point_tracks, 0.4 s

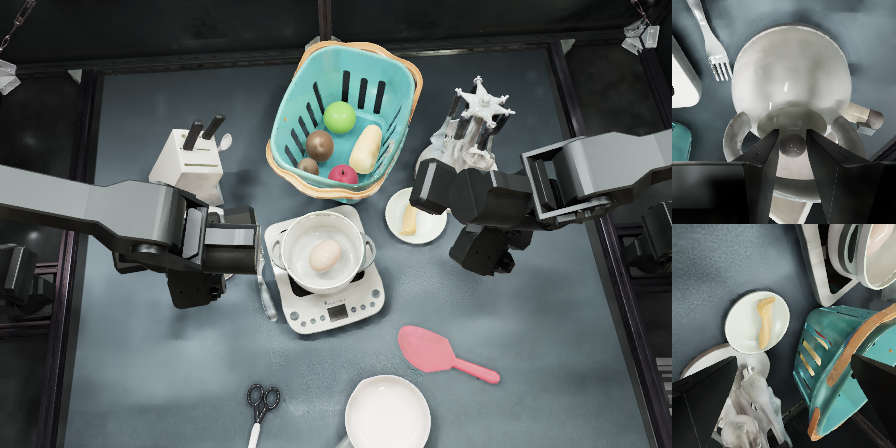R 148 -24 764, -45 -1 90, -84 -32 -43, 85. L -200 16 787, -6 -5 100, -98 16 -5, 17. Camera 823, -1 -39 -92
0: (503.9, 205.0, 0.657)
1: (470.0, 218.9, 0.787)
2: (412.3, 193.3, 0.742)
10: (178.2, 241.4, 0.668)
11: (184.1, 236.9, 0.786)
12: (209.7, 232.7, 0.788)

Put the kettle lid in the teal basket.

0: (503.9, 205.0, 0.657)
1: (470.1, 218.9, 0.787)
2: (412.1, 193.2, 0.742)
10: (172.1, 250.3, 0.647)
11: (186.9, 243.4, 0.767)
12: (201.3, 241.9, 0.767)
